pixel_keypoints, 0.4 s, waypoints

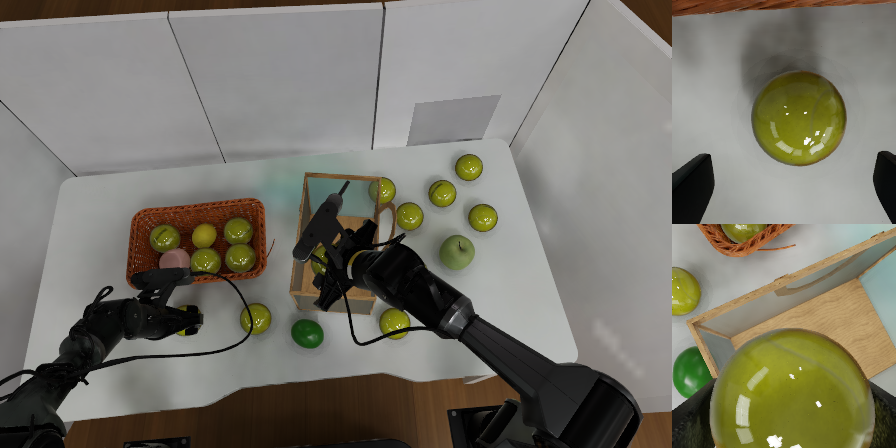R -10 69 757, -36 8 93, 52 -81 27, 63. L -330 202 871, 4 29 96, 100 -8 -2, 89. Camera 956, -1 -43 -90

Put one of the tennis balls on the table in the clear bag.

R507531610477555602498512593 L313637502365640502315647502
